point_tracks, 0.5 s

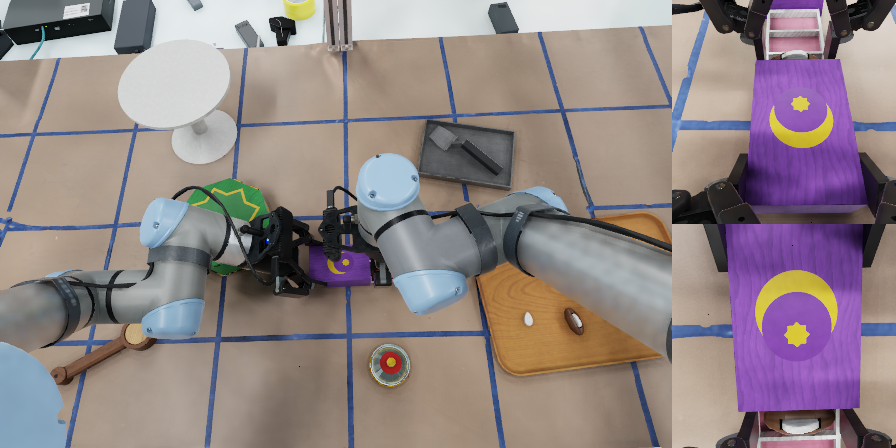R 80 72 807, 5 41 91, -3 -91 41, 56. L -26 77 808, 74 26 62, 2 91 -41, 71. Camera 796, -5 -41 -91
0: (381.4, 238.5, 0.697)
1: (380.1, 282.4, 0.791)
2: (377.4, 243.8, 0.822)
10: (268.1, 251.3, 0.734)
11: (322.2, 289.1, 0.790)
12: (321.7, 242.7, 0.827)

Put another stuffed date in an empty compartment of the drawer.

0: (406.1, 232.2, 0.649)
1: (402.3, 280.1, 0.742)
2: (397.3, 239.0, 0.774)
10: (268.1, 251.3, 0.734)
11: (322.2, 283.9, 0.794)
12: (321.8, 247.4, 0.823)
